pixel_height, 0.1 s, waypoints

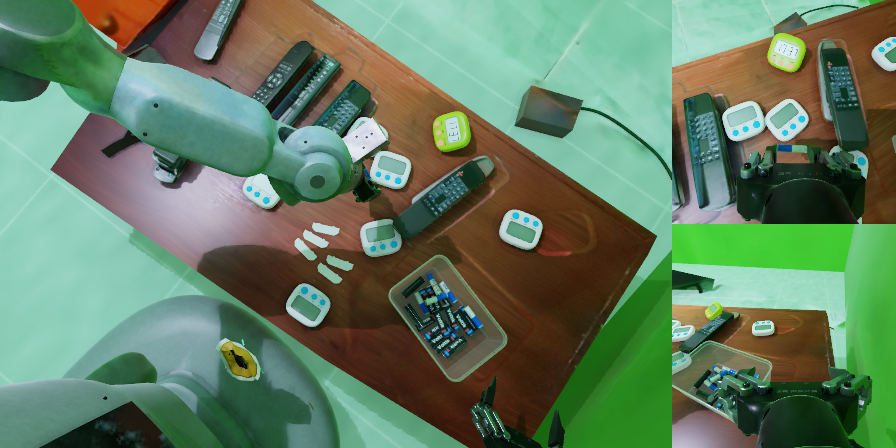R 296 866 -100, 38 58 72, 88 3 -48, 103. L 62 939 264, 30 93 19, 52 1 -85, 43. Camera 1012, 0 98 19, 100 0 0

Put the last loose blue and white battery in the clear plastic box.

L375188083500500500457
